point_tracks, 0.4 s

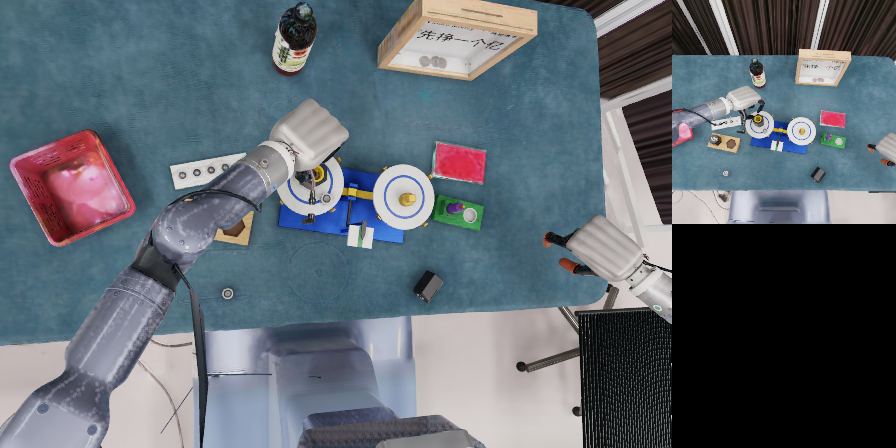R 417 55 872, -42 23 88, -69 -71 -14, 35, tips -14 94 125, -27 130 139, -29 76 89, -43 78 74, -58 79 61. L -28 -92 735, 13 40 91, 68 -70 21, 19, tips 5 97 117, 25 114 141, 23 80 76, 40 82 68, 57 81 60. Camera 894, 25 -5 -97
0: (616.4, 240.5, 0.767)
1: (565.1, 263.3, 0.876)
2: (546.9, 242.8, 0.868)
3: (-0.014, 0.094, 0.125)
4: (-0.027, 0.130, 0.139)
5: (-0.029, 0.076, 0.089)
6: (-0.043, 0.078, 0.074)
7: (-0.058, 0.079, 0.061)
10: (304.2, 121.1, 0.626)
11: (326.6, 158.1, 0.739)
12: (310.0, 174.5, 0.731)
13: (0.005, 0.097, 0.117)
14: (0.025, 0.114, 0.141)
15: (0.023, 0.080, 0.076)
16: (0.040, 0.082, 0.068)
17: (0.057, 0.081, 0.060)

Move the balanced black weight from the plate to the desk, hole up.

0: (616.4, 240.5, 0.766)
1: (565.8, 264.0, 0.876)
2: (546.2, 242.0, 0.868)
3: (-0.014, 0.095, 0.124)
10: (303.9, 128.7, 0.634)
11: (329.1, 154.3, 0.752)
12: (305.7, 182.8, 0.739)
13: (0.006, 0.094, 0.121)
14: (0.026, 0.120, 0.143)
